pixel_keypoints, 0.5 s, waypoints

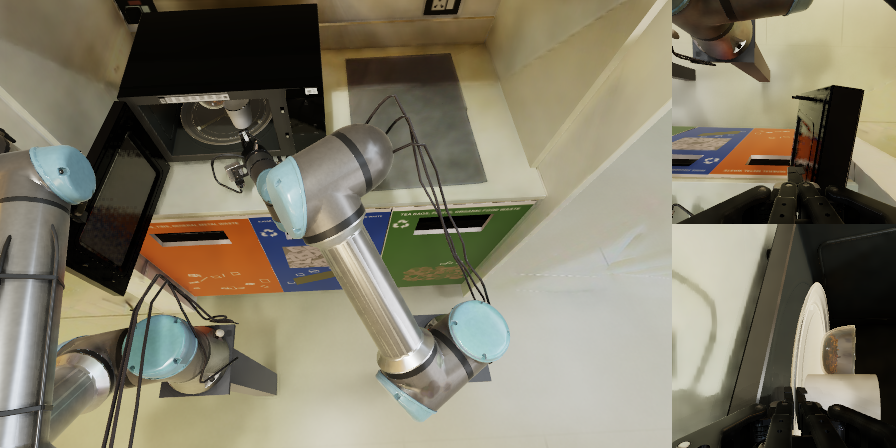R -275 -253 1091, -42 -55 72, -19 -72 -66, 6. L -519 -17 732, 1 39 92, -100 7 -1, 0. Camera 921, -2 -47 -88

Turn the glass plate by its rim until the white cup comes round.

R383414484391387486389378492 L200444500243488500250487500
